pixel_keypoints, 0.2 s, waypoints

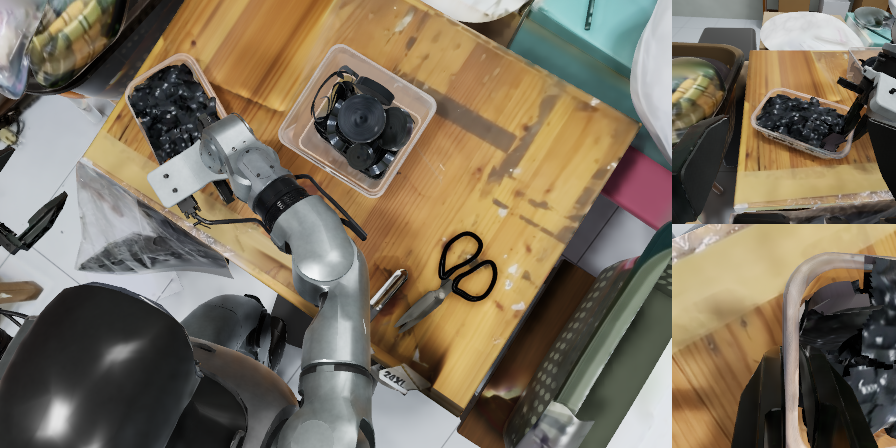R -179 -76 894, -35 10 93, -50 -86 -9, 8. L -353 -54 749, 64 -73 24, 77 62 -15, 82. Camera 905, -9 -7 -99

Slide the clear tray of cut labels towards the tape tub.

R384388485373427486364408487 L130545500
